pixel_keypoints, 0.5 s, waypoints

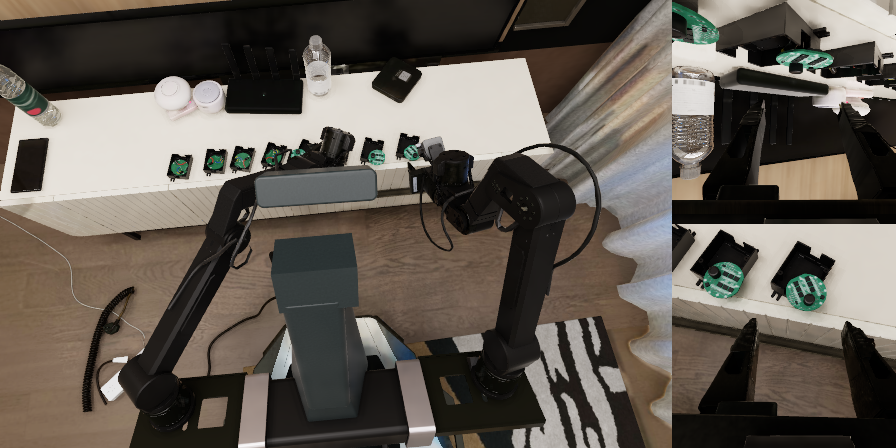R 206 -144 908, -21 -57 80, 96 -26 7, 54. L -90 -179 952, -42 -43 80, -81 58 -11, 53. Camera 1073, -1 -30 -95

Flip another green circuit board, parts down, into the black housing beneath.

R607447500570417500601404500 L480422552450412544475389548
